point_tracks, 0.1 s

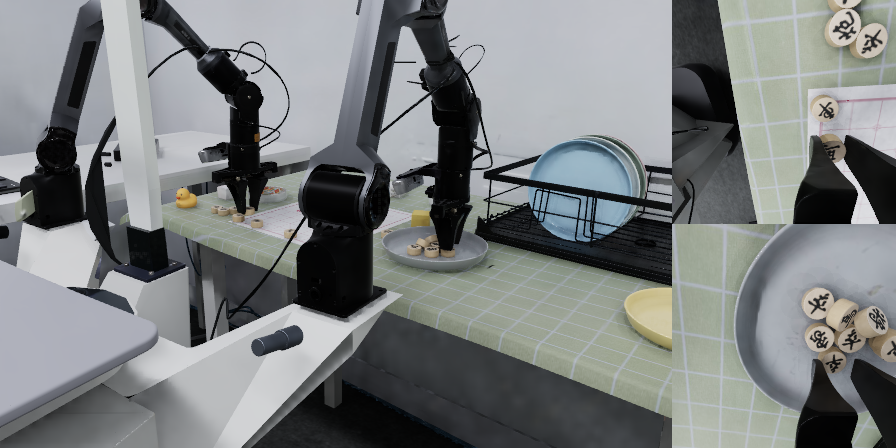R 195 27 1028, 0 95 30, 49 -26 83, 32. L -180 -37 1209, 0 95 31, 73 -21 65, 23. Camera 372, 0 -95 -30
0: (453.2, 171.3, 0.992)
1: (444.3, 244.1, 1.006)
2: (454.4, 235.6, 1.049)
10: (244.3, 147.0, 1.172)
11: (255.9, 203.7, 1.223)
12: (238.2, 207.8, 1.195)

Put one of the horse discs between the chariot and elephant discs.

0: (453.3, 171.3, 0.992)
1: (444.4, 244.0, 1.007)
2: (454.3, 235.7, 1.049)
10: (244.7, 152.0, 1.180)
11: (253.8, 208.8, 1.228)
12: (240.7, 211.9, 1.206)
